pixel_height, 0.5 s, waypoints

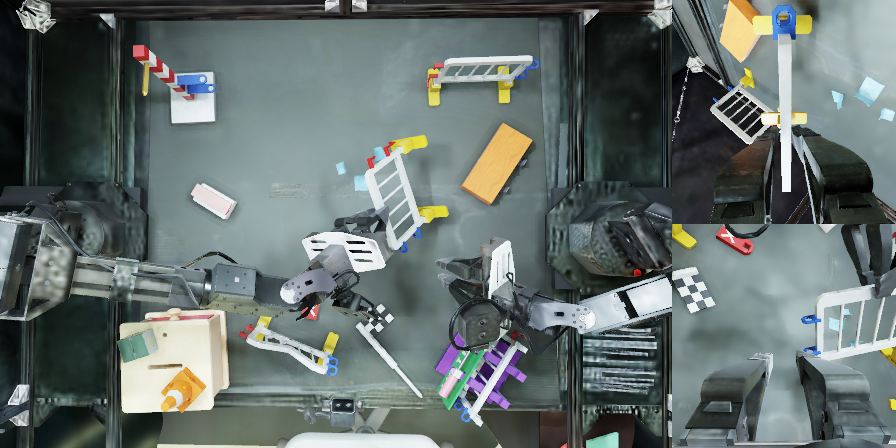R 154 722 -61, -69 69 20, -13 -40 91, 19. L 50 704 31, 60 63 49, -72 70 -1, 8. Camera 853, -3 100 2, 100 3 0

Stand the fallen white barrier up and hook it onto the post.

R444271132500501501501 L323156140499428483492
